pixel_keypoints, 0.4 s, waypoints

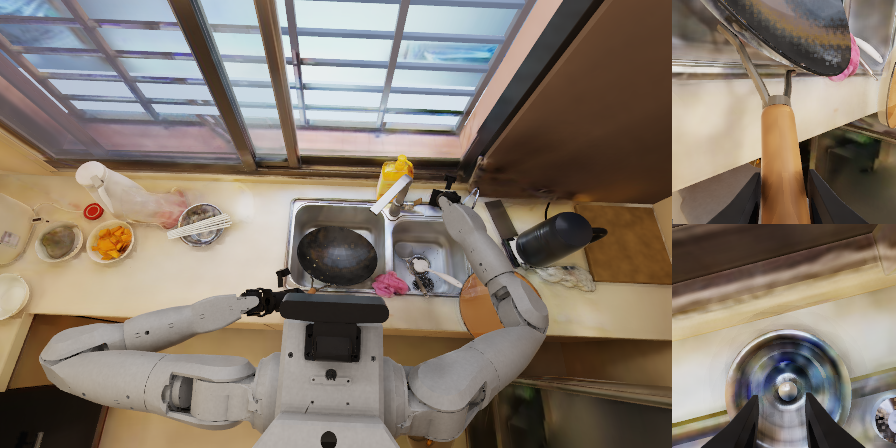R 434 -106 1382, 13 -14 98, 96 27 -9, 29. L -104 255 1121, 68 11 72, 72 -26 -64, 29. Camera 1281, 1 -37 -93

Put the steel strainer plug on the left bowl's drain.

R605466513599460510608465509 L423624501457619502453618487
